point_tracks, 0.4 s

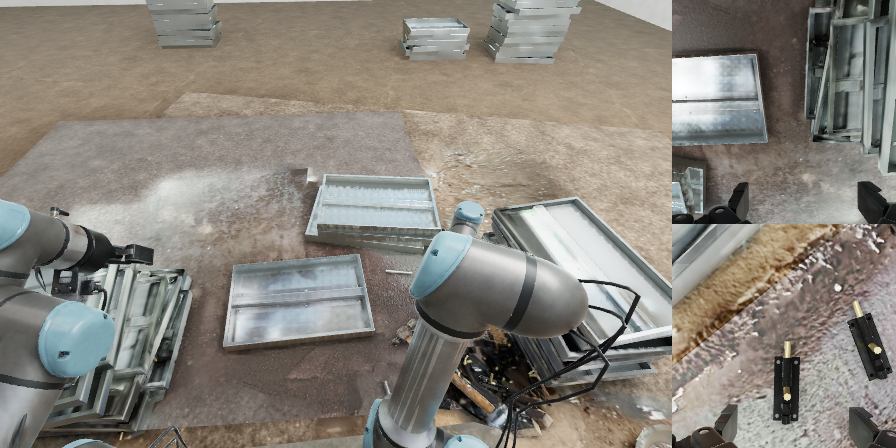R 373 181 1123, 0 69 72, -60 58 -56, 88. L -437 80 689, -2 25 97, -100 6 -4, 88. Camera 1001, 0 -69 -72
0: (453.1, 254.6, 1.036)
1: (450.4, 266.2, 1.153)
2: (437.6, 287.1, 1.093)
10: (89.2, 252.1, 0.573)
11: (103.5, 263.5, 0.687)
12: (155.4, 260.1, 0.691)

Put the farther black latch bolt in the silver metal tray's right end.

0: (452.6, 260.5, 1.057)
1: (447.5, 275.2, 1.161)
2: (439.8, 287.9, 1.125)
